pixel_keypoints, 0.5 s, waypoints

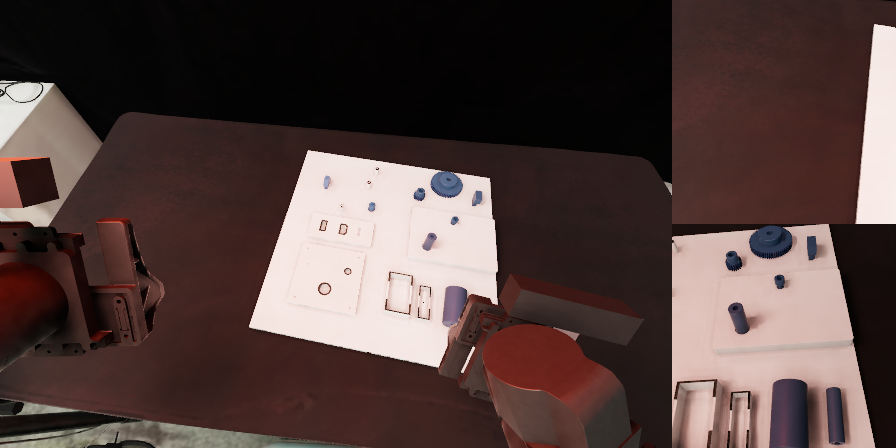R 173 147 410, 14 -35 93, 97 24 -6, 55. L -216 70 325, -2 -28 96, 100 -1 2, 73. Camera 528, 1 -53 -85

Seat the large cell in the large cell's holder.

R658820575607686562661709553
